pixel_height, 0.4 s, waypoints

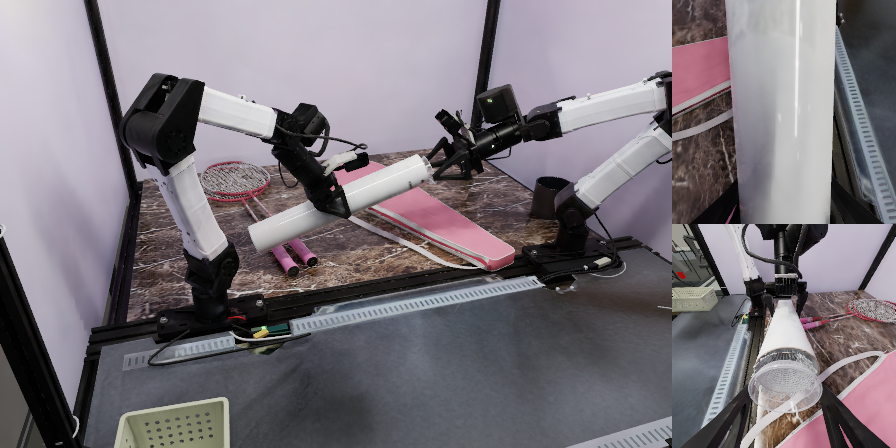R 209 408 978, -91 38 -18, -19 3 98, 66. L 13 480 939, 62 78 11, 21 -2 -98, 62. Camera 618, 0 49 87, 100 0 0

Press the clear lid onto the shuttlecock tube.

R432166217502499502495 L342207138500500499493
